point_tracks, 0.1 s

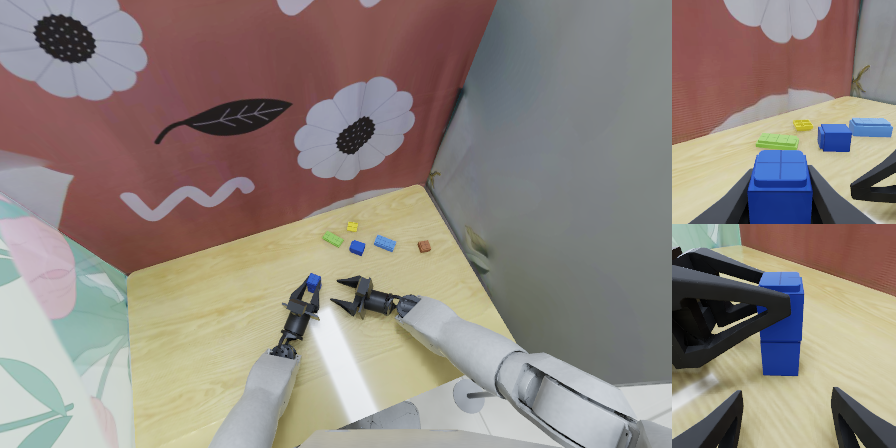R 5 193 955, -93 -18 34, 32 -83 45, 54. L -64 163 931, 35 -86 36, 94 31 -17, 31. Base. Head 0 61. Camera 962, 0 -49 -87
0: (377.9, 301.7, 0.915)
1: (333.4, 303.2, 0.938)
2: (341.7, 279.4, 0.972)
10: (296.5, 323.8, 0.888)
11: (321.7, 285.3, 0.927)
12: (304.8, 279.1, 0.935)
base: (0.000, 0.000, 0.000)
head: (0.000, 1.060)

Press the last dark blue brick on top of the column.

0: (377.9, 301.6, 0.915)
1: (333.3, 303.4, 0.938)
2: (341.7, 279.1, 0.973)
10: (296.5, 325.3, 0.888)
11: (319.6, 286.0, 0.930)
12: (306.3, 281.2, 0.936)
